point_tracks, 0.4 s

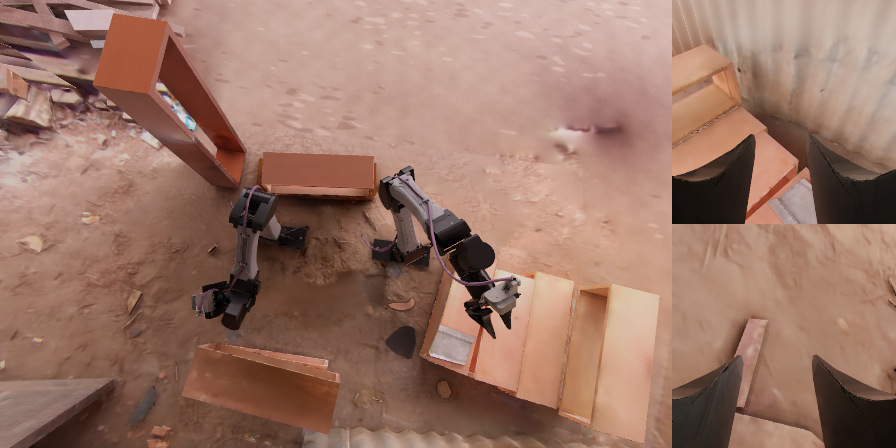R -427 247 1222, -93 11 36, -11 -99 3, 52. L 376 240 835, 48 85 -21, -88 47 -11, 39. Camera 1340, 0 -23 -97
0: (237.8, 296.5, 1.179)
1: (209.0, 308.9, 1.221)
2: (206.8, 287.3, 1.223)
10: (471.4, 282.6, 0.860)
11: (490.3, 335.6, 0.831)
12: (511.5, 322.8, 0.838)

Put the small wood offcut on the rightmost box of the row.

0: (232.4, 308.0, 1.206)
1: (202.9, 315.2, 1.248)
2: (206.8, 293.8, 1.264)
10: (475.1, 258.3, 0.843)
11: (499.5, 309.1, 0.823)
12: (518.6, 293.5, 0.832)
